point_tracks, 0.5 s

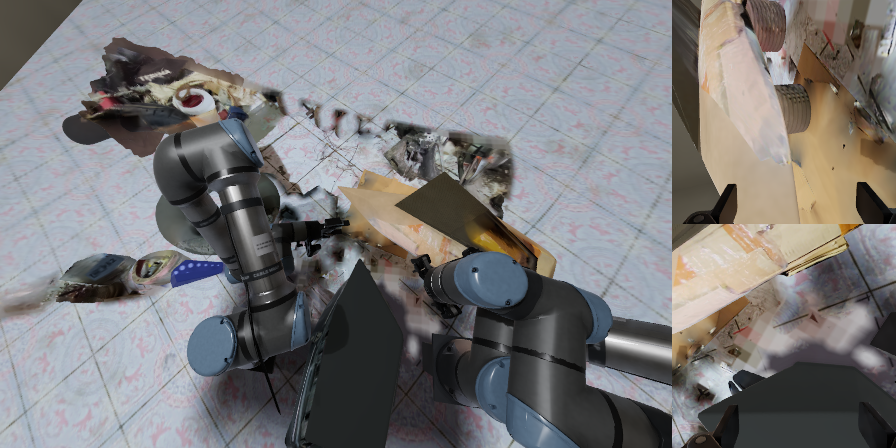R 232 163 617, 6 29 96, 41 86 -29, 88. L 38 14 950, 93 -8 37, -31 40 86, 88. Camera 1017, -7 -38 -92
0: (442.1, 284.4, 0.502)
1: (414.6, 267.6, 0.632)
2: (436.2, 306.4, 0.601)
10: (317.0, 230.1, 0.905)
11: (341.1, 232.4, 0.996)
12: (350.4, 222.1, 0.903)

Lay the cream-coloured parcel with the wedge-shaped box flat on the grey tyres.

0: (457.9, 276.4, 0.510)
1: (427.0, 261.8, 0.640)
2: (449.9, 299.4, 0.608)
10: (317.2, 230.1, 0.905)
11: (341.1, 231.2, 0.997)
12: (350.1, 220.1, 0.905)
